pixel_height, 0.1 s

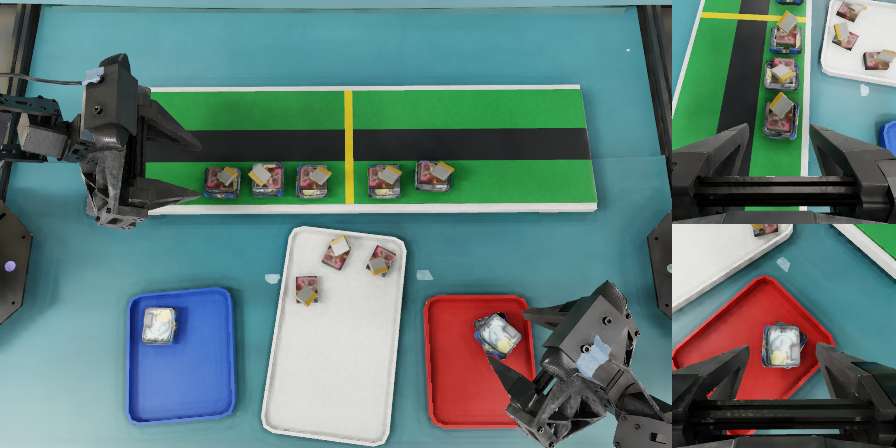R 193 630 53, -49 75 45, 68 0 73, 57. L -168 604 244, 74 67 4, 8 -2 -100, 55. Camera 685, 0 96 28, 100 0 0

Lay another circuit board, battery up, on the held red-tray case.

R513341051500499500501 L206180090499487507501
